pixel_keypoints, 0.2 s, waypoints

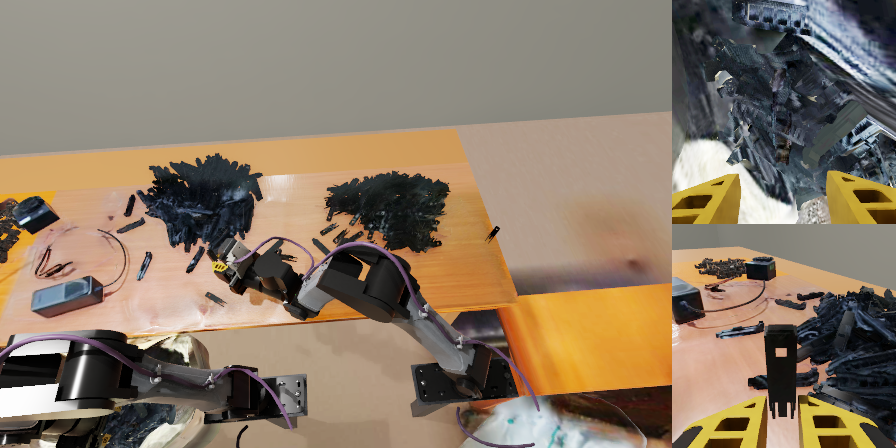R -275 88 843, -90 -30 31, 42 -77 48, 11. L -484 423 765, 6 54 84, 10 -84 53, 39. Camera 826, -2 -54 -84

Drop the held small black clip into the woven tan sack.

R426582500381561503387551497 L206768382260752402243808392
